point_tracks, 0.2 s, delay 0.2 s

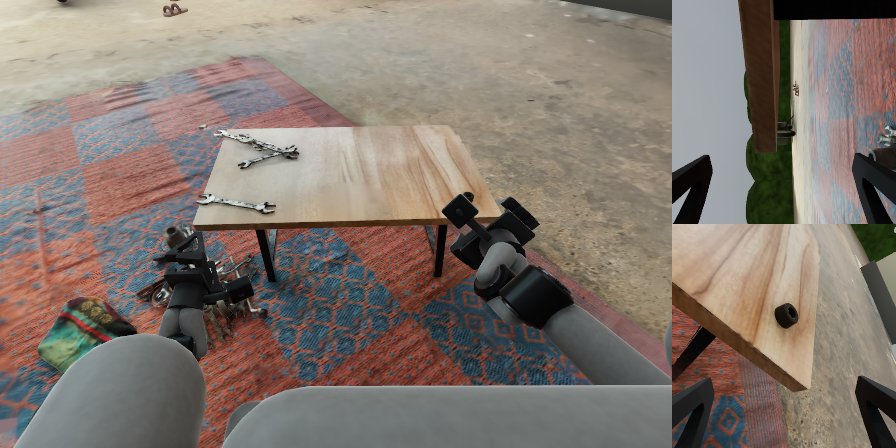R 280 -5 633, 13 -42 90, 62 -67 -40, 89. L -263 56 659, -3 -72 69, 0 70 72, 89. Base. Camera 775, 0 -69 -72
0: (502.8, 252.7, 0.526)
1: (460.8, 240.0, 0.655)
2: (506.5, 201.8, 0.611)
10: (186.6, 305.7, 0.576)
11: (210.9, 268.4, 0.698)
12: (195.3, 233.5, 0.620)
base: (0.000, 0.000, 0.000)

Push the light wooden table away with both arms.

0: (493.2, 283.4, 0.571)
1: (461.6, 259.5, 0.700)
2: (491.2, 219.3, 0.636)
10: (186.7, 305.7, 0.576)
11: (211.0, 268.4, 0.698)
12: (195.4, 233.5, 0.620)
